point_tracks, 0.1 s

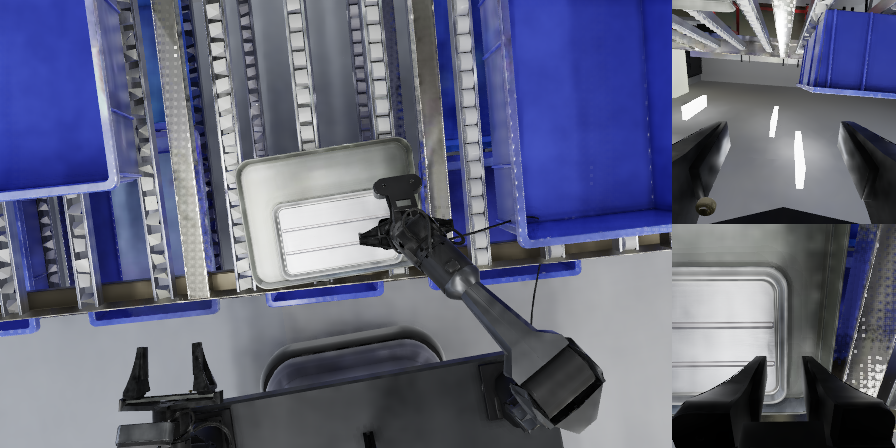R 119 9 1004, -1 -6 100, 99 -15 0, 29. L -268 201 863, -8 -98 18, -99 10 6, 80. Camera 1118, 0 -8 -100
0: (408.9, 233.6, 0.885)
1: (386.8, 230.9, 1.004)
2: (412.6, 226.9, 1.004)
10: (171.8, 426.7, 0.841)
11: (139.6, 351.1, 0.866)
12: (199.9, 346.1, 0.860)

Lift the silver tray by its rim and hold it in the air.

0: (407.3, 233.1, 0.901)
1: (386.2, 230.7, 1.021)
2: (411.1, 227.0, 1.021)
